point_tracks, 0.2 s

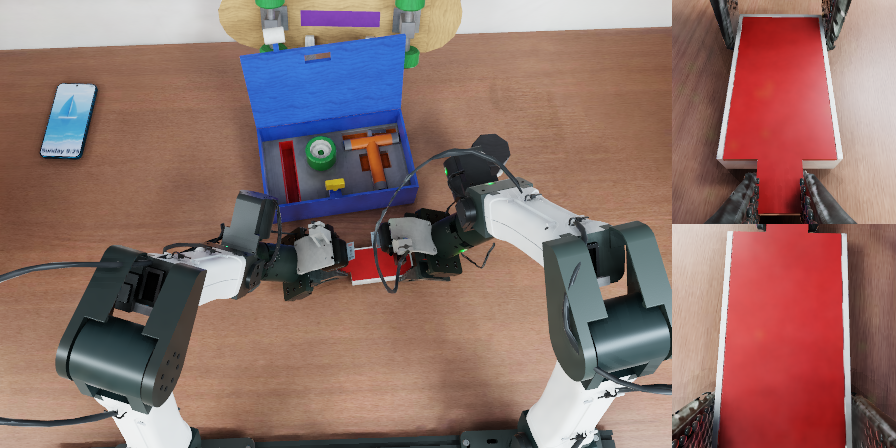R 110 58 915, -57 36 74, -13 -93 36, 57. L 4 71 911, 81 12 57, 12 92 -36, 20. Camera 891, -1 -37 -93
0: (456.1, 233.6, 0.826)
1: (407.0, 282.0, 0.901)
2: (398.8, 237.4, 0.928)
10: (274.4, 261.7, 0.842)
11: (340.3, 279.4, 0.903)
12: (337.2, 256.0, 0.918)

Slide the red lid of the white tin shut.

0: (456.7, 234.0, 0.826)
1: (405.6, 269.7, 0.909)
2: (401.9, 248.6, 0.922)
10: (279.9, 259.6, 0.845)
11: (345.9, 282.2, 0.903)
12: (341.2, 248.7, 0.924)
